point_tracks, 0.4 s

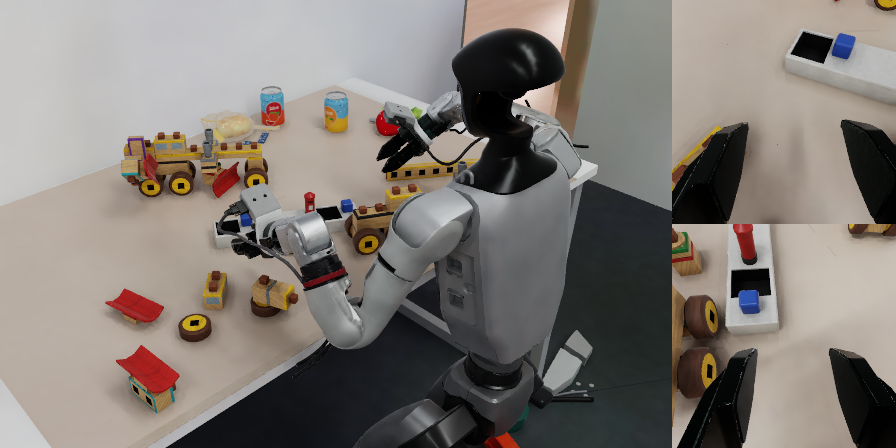R 95 -123 1391, -76 60 26, -15 -55 82, 46. L -147 27 1195, -52 6 85, 79 -34 50, 58. Camera 754, -1 -84 -54
0: (431.0, 124.8, 1.360)
1: (387.0, 170.7, 1.364)
2: (380.2, 155.0, 1.418)
10: (281.9, 236.2, 1.092)
11: (269.9, 231.6, 1.214)
12: (231.0, 247.8, 1.175)

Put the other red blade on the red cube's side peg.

0: (381.5, 134.5, 1.299)
1: (348.7, 192.4, 1.308)
2: (339.0, 175.4, 1.362)
10: (232.6, 259.2, 1.045)
11: (210.9, 254.4, 1.160)
12: (173.6, 277.3, 1.110)
